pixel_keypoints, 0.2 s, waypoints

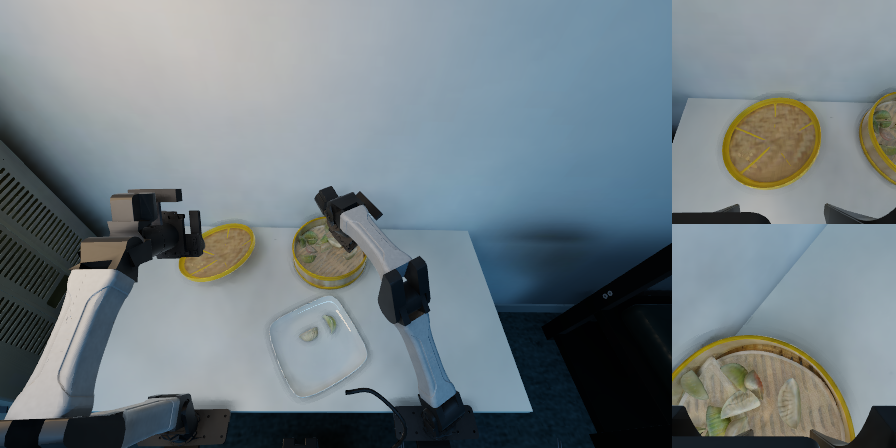R 32 60 943, 32 21 92, 62 69 -37, 49. L -359 55 711, -4 -15 99, 100 -1 4, 74. Camera 893, 3 -63 -77

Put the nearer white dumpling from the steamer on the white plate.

R498519499504518498516538502 L324554500
